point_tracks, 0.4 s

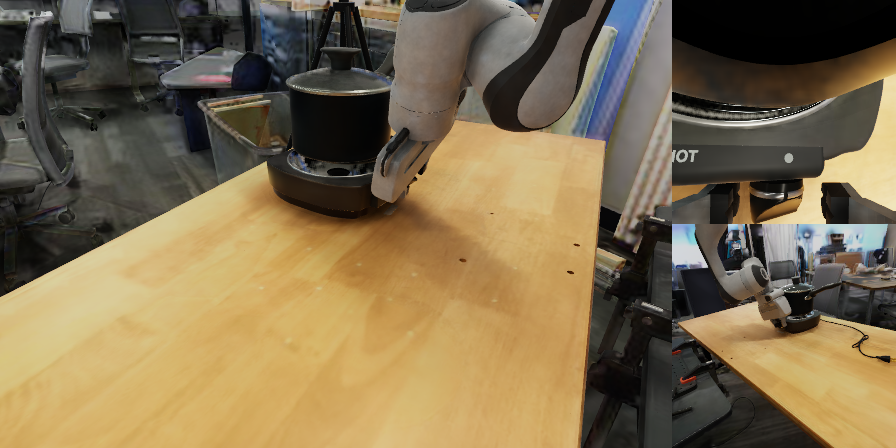R 119 -73 718, 2 64 77, 55 -65 52, 47. Camera 323, 1 -88 -47
0: (420.8, 115.4, 0.625)
1: (401.1, 190.7, 0.701)
2: (421.0, 165.4, 0.735)

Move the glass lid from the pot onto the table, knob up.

0: (427.5, 84.0, 0.593)
1: (404.3, 168.9, 0.664)
2: (426.6, 141.8, 0.704)
